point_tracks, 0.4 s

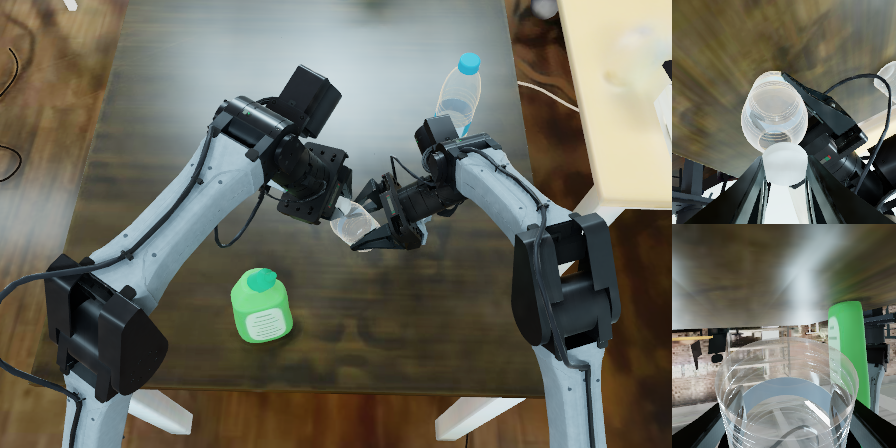R 29 8 889, -87 40 28, 24 85 -47, 54. L 5 -28 807, 43 32 84, 39 -91 14, 28. Camera 883, 1 -45 -89
0: (424.7, 197.5, 0.855)
1: (348.8, 209.5, 0.907)
2: (360.9, 249.9, 0.872)
10: (298.1, 170.9, 0.706)
11: (345.9, 189.0, 0.811)
12: (332.9, 219.4, 0.804)

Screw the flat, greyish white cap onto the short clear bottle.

0: (422.5, 192.8, 0.843)
1: (344.4, 206.3, 0.884)
2: (355.4, 241.9, 0.856)
10: (304.0, 179.9, 0.731)
11: (348.8, 203.9, 0.833)
12: (332.3, 223.6, 0.833)
